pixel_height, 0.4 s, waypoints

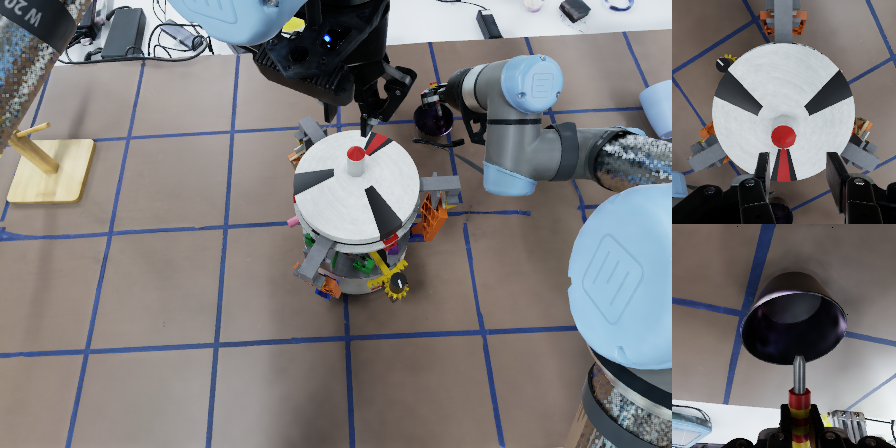R 173 689 608, -25 74 63, -94 -1 -35, 14. L -2 405 322, 0 100 -1, -89 0 45, 43. Camera 803, -4 91 42, 100 4 0

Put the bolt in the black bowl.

R435104082502498500486 L356139367500502500499
